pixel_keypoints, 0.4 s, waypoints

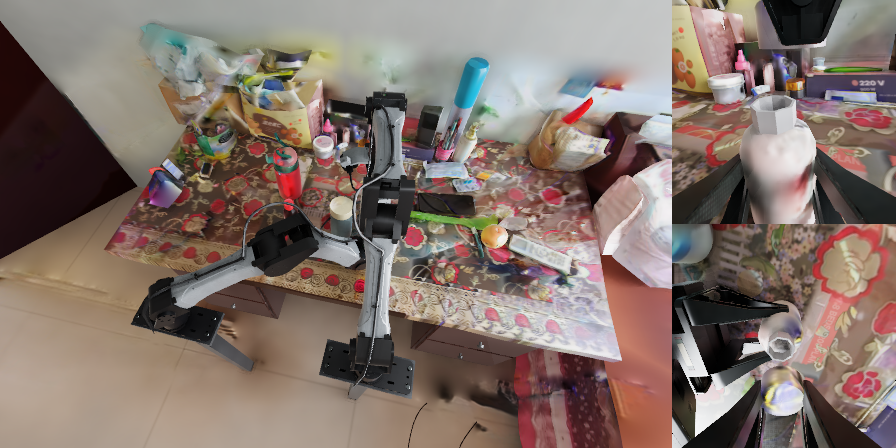R 112 -127 892, 0 52 85, -8 -85 52, 27. L 100 -79 957, -15 -83 53, 99 -11 10, 40. Camera 809, 0 -53 -85

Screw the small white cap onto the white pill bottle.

R542390514537441518536433503 L542511500537460498529461502
